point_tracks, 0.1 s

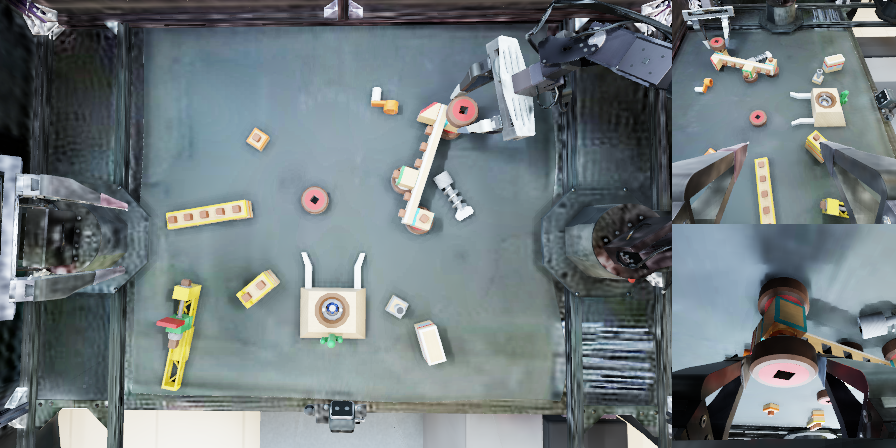R 218 -192 616, -48 12 87, 16 99 -5, 51. L -243 15 397, 79 5 61, -3 100 -4, 60. Camera 700, -2 -4 -100
0: (531.1, 77.4, 0.512)
1: (460.7, 90.5, 0.618)
2: (468.0, 131.0, 0.614)
10: (-43.0, 234.9, 0.324)
11: (111.7, 274.7, 0.396)
12: (115.5, 201.4, 0.399)

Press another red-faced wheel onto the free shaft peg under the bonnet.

0: (529.2, 77.9, 0.513)
1: (461.4, 102.7, 0.618)
2: (464.5, 119.6, 0.617)
10: (-42.6, 234.9, 0.325)
11: (111.9, 274.8, 0.396)
12: (115.7, 201.2, 0.399)
